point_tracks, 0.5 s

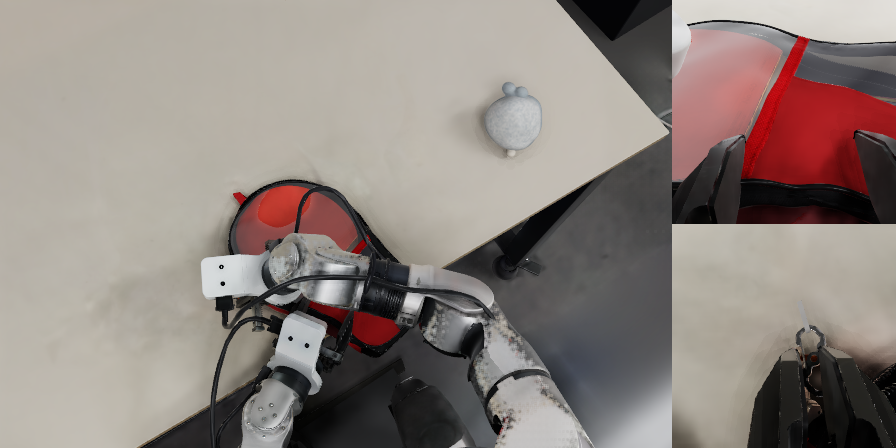R -123 101 849, -56 35 75, -13 -93 34, 7. L -6 105 823, 39 -68 62, 91 37 -18, 51. Camera 844, 0 -34 -94
0: (287.7, 274.1, 0.758)
1: (243.0, 310.9, 0.844)
2: (241.4, 290.6, 0.854)
10: (290.2, 384.8, 0.748)
11: (356.8, 317.3, 0.816)
12: (306.4, 295.8, 0.829)

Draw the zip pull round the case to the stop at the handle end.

0: (283.3, 270.1, 0.744)
1: (238.8, 308.1, 0.830)
2: (237.3, 288.5, 0.839)
10: (292.1, 388.0, 0.753)
11: (358.3, 323.4, 0.824)
12: (308.6, 301.9, 0.838)
